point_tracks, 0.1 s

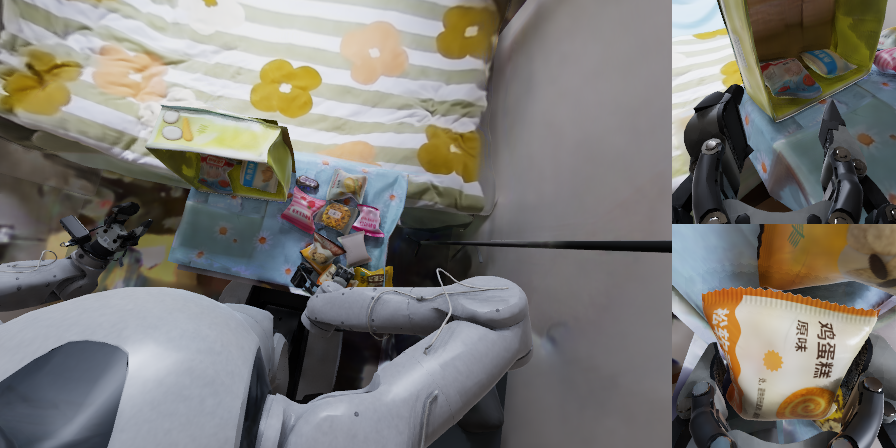R 6 182 829, 10 -1 99, 50 -86 -6, 97. L -537 -28 732, 69 -72 9, 72 68 -10, 55. Camera 868, 0 -14 -99
0: (333.8, 292.8, 0.709)
1: (328.6, 298.4, 0.832)
2: (347.5, 266.5, 0.825)
10: (107.4, 245.6, 0.721)
11: (149.8, 223.3, 0.728)
12: (132.1, 204.8, 0.736)

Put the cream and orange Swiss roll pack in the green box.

0: (333.5, 292.6, 0.709)
1: (328.6, 297.6, 0.832)
2: (346.7, 267.1, 0.826)
10: (107.4, 245.7, 0.721)
11: (149.8, 223.3, 0.728)
12: (132.0, 204.7, 0.736)
